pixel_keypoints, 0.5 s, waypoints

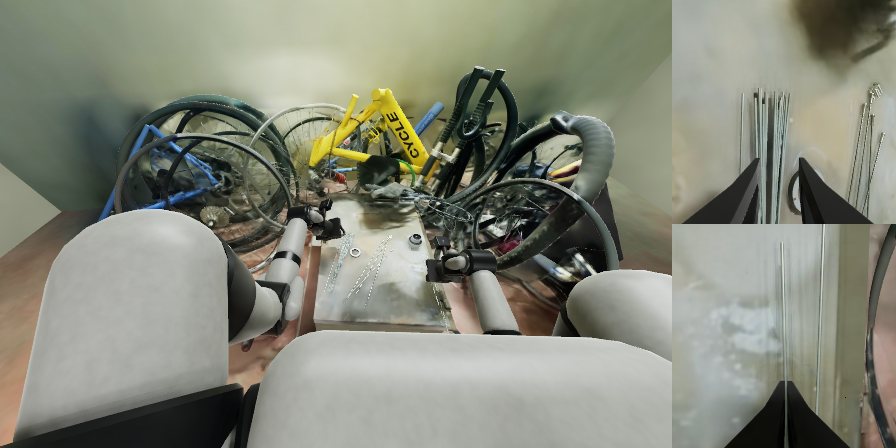R 326 172 735, -7 32 94, 100 8 4, 1. L 18 36 815, 56 21 80, 83 -20 -53, 23. Base. Camera 935, 0 -69 -72

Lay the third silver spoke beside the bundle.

R584544516554547496557548500 L498518448525515439515524451
